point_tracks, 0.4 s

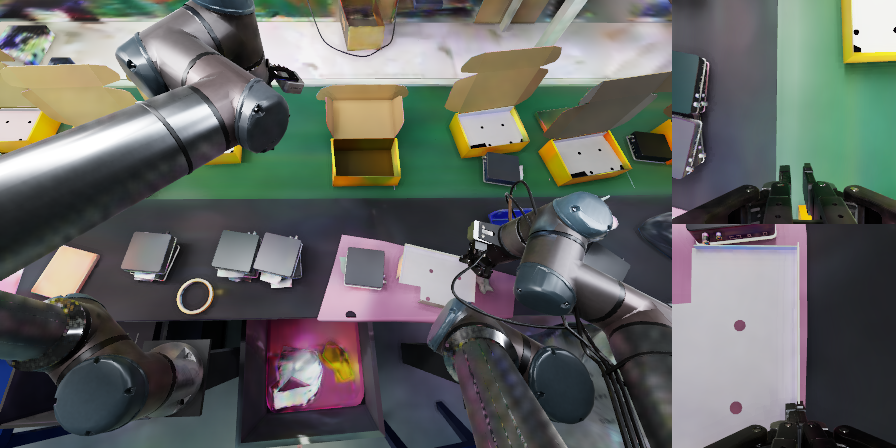R 336 90 711, -16 34 92, 24 -89 38, 2. L -156 -190 637, -1 37 93, -2 -93 37, 12. Camera 750, 1 -38 -92
0: (499.0, 246.3, 0.600)
1: (465.7, 262.8, 0.707)
2: (466.2, 254.9, 0.715)
10: (255.3, 101.5, 0.525)
11: (269.3, 136.6, 0.643)
12: (268.3, 148.0, 0.631)

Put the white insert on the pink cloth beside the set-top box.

0: (498.3, 246.9, 0.602)
1: (464.9, 268.1, 0.704)
2: (466.1, 250.6, 0.722)
10: (255.2, 101.4, 0.525)
11: (269.1, 136.6, 0.642)
12: (268.2, 148.0, 0.630)
